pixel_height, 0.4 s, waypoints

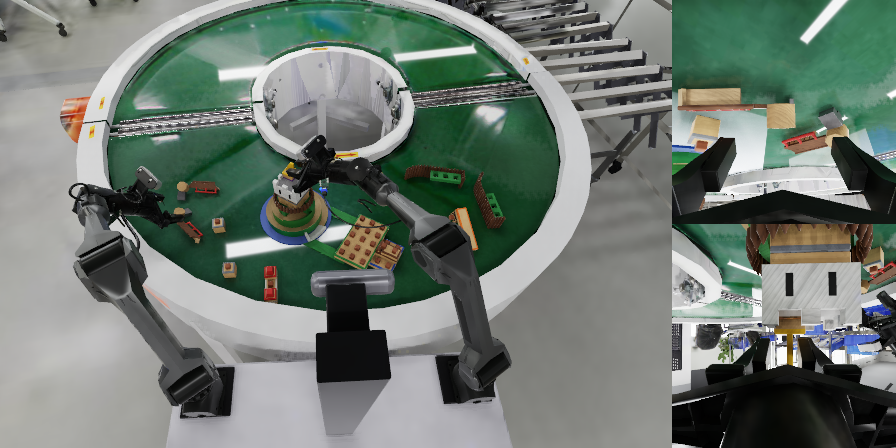R -94 730 684, -76 43 48, -54 -1 -84, 28. L -460 846 633, 40 77 49, -73 -6 68, 85. Camera 920, 1 82 57, 100 -1 0

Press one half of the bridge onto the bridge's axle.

R296164203500500500501 L169208074500500500501
